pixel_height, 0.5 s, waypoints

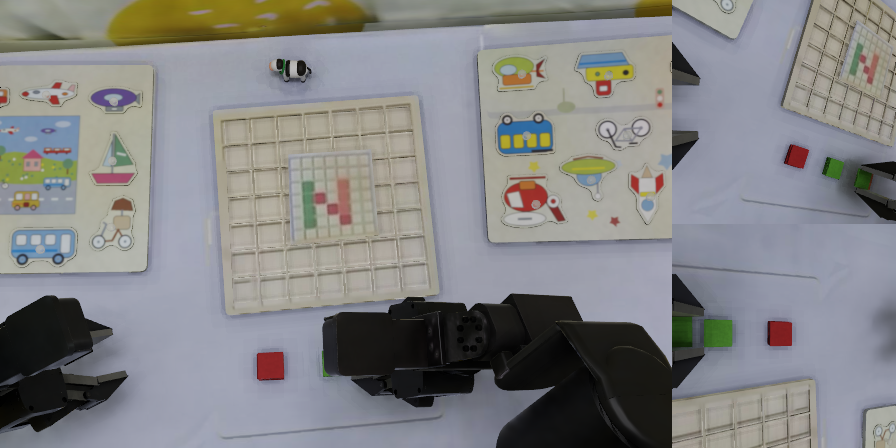R 32 791 54, -50 87 -3, -5 0 100, 24. L -218 766 52, 47 86 19, 38 0 -92, 35. Camera 837, 0 97 23, 100 0 0

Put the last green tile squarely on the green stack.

R335361038501500500493 L100359071500500500499
